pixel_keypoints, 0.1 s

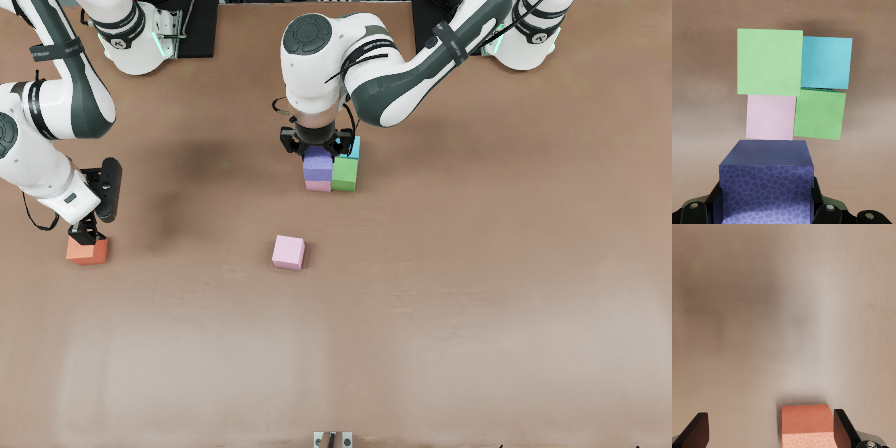R -508 -11 976, -3 34 94, 5 94 -34, 88. L -37 -143 951, 2 34 94, 100 4 -3, 59. Camera 1034, -1 -33 -94

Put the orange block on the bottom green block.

R211491511249483510242557509 L480351494493396496475395495
